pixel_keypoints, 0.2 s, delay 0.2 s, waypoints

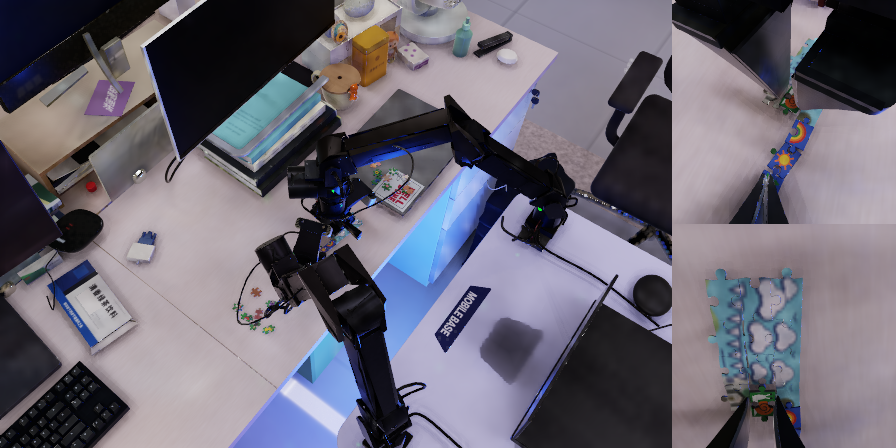R -8 16 1422, 1 56 83, 65 62 -43, 13. L -45 66 1396, 24 -27 93, 95 26 -17, 0. Camera 1219, 0 -55 -84

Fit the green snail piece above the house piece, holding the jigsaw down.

R497463501492505500500517502 L463573500484547500475544500
